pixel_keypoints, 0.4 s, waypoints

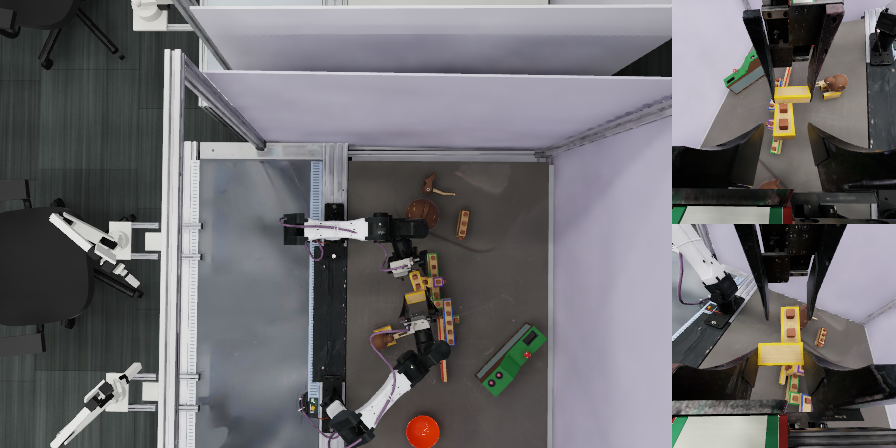R 249 227 1759, -21 -95 21, 93 -26 -24, 63. L 240 158 1743, 31 91 26, -93 25 26, 67. Camera 2009, -3 -2 -100

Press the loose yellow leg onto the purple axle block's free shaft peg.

R588665500572611497586605503 L567529502565586503593574502
